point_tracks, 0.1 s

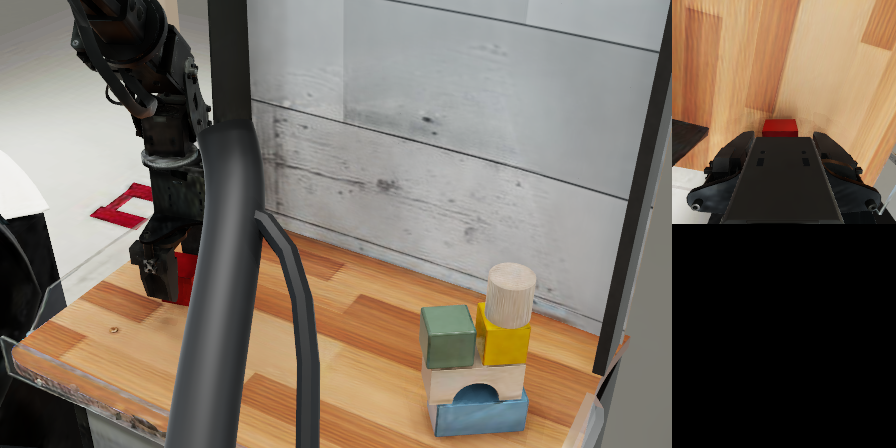R -123 31 695, 0 85 53, -28 51 -82, 55. Camera 436, 0 -84 -54
0: (165.4, 125.8, 0.631)
1: (199.6, 238.8, 0.726)
2: (159.2, 290.9, 0.664)

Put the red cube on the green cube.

0: (166.6, 132.9, 0.635)
1: (200.8, 242.7, 0.731)
2: (161.4, 296.4, 0.669)
